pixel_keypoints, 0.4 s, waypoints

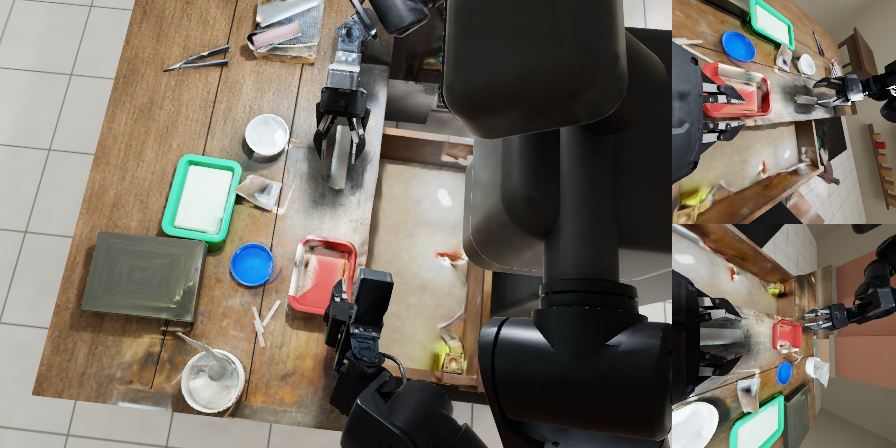R 5 -127 942, -10 93 34, -99 -12 4, 50. L 25 114 868, -1 -45 90, 97 20 11, 27. Camera 948, 0 -28 -96

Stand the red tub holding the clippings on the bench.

R512274480522379483487373483 L518682457529615464499606463
